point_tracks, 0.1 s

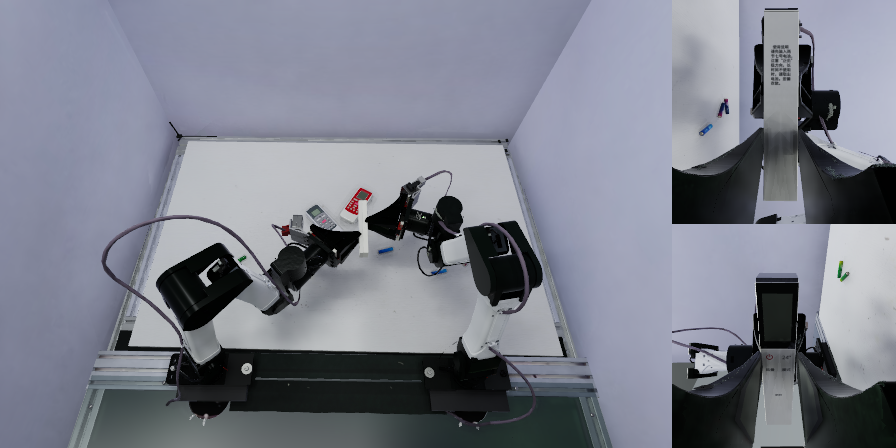R 87 -6 930, -95 -26 16, 0 51 86, 26. L 46 31 908, 66 -64 38, 0 -51 -86, 26. Camera 962, 0 -51 -86
0: (417.2, 234.1, 0.911)
1: (371.0, 216.6, 0.910)
2: (369.6, 226.1, 0.950)
10: (321.5, 270.3, 0.863)
11: (355.0, 232.0, 0.888)
12: (354.2, 241.1, 0.928)

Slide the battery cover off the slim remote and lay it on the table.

0: (416.9, 234.1, 0.911)
1: (370.3, 219.2, 0.922)
2: (369.7, 223.3, 0.939)
10: (320.9, 275.4, 0.857)
11: (354.7, 239.5, 0.893)
12: (354.3, 243.3, 0.910)
